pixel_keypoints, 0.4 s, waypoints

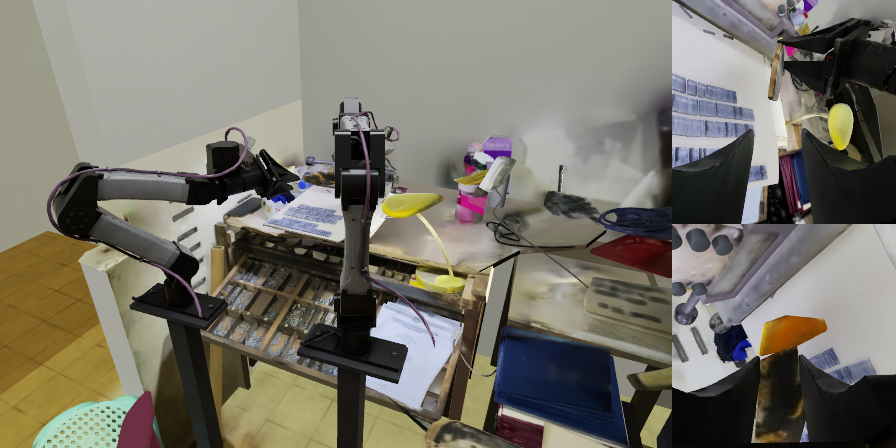R 24 -144 1222, 11 29 95, 43 85 -30, 33. L -119 -113 1127, 71 -27 65, 48 -49 -73, 41. Camera 683, 0 -88 -47

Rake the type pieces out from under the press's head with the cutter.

R502401498505424494508433502 L418451500459428502452445497
